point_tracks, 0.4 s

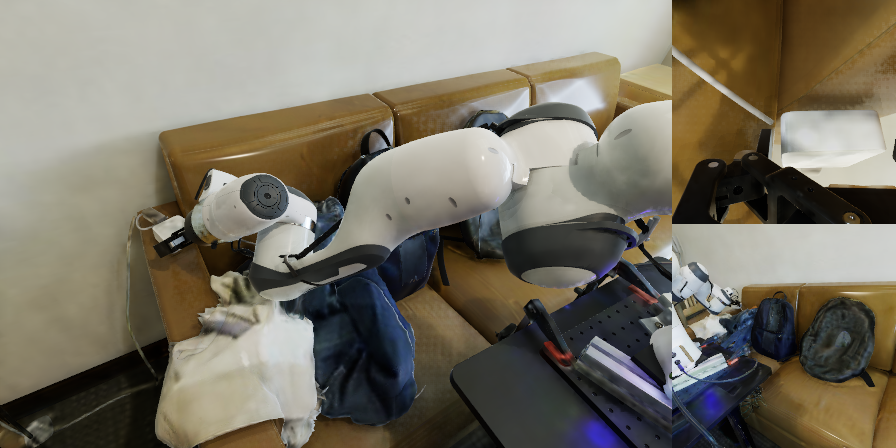R -324 28 777, -66 20 73, -59 46 -66, 88. Camera 823, 6 -75 -66
0: (205.0, 226.3, 0.690)
1: (203.6, 225.6, 0.813)
2: (159.2, 250.3, 0.742)

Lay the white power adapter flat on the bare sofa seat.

0: (203.7, 225.0, 0.690)
1: (203.8, 225.6, 0.814)
2: (158.9, 249.5, 0.743)
